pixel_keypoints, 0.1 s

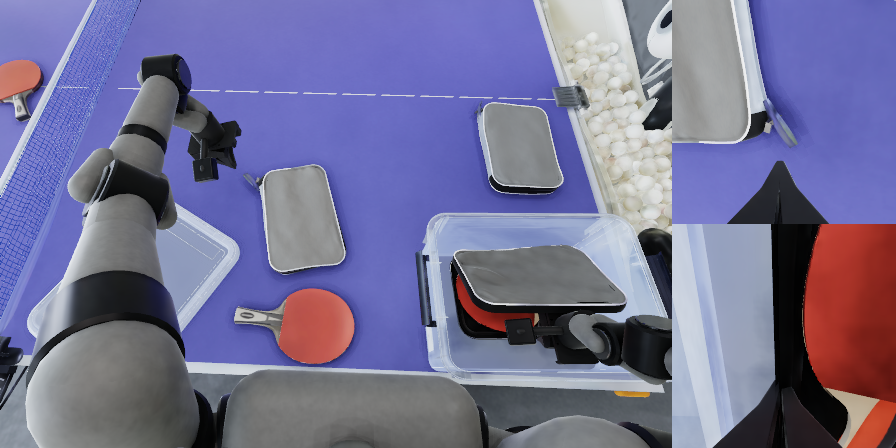R 399 219 680, 0 41 91, -1 -91 41, 1. L -232 -136 798, 24 47 85, -97 15 19, 0. Camera 775, 0 -42 -91

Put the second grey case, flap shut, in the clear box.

R732664545697683539695671536 L368354500393411500401409500
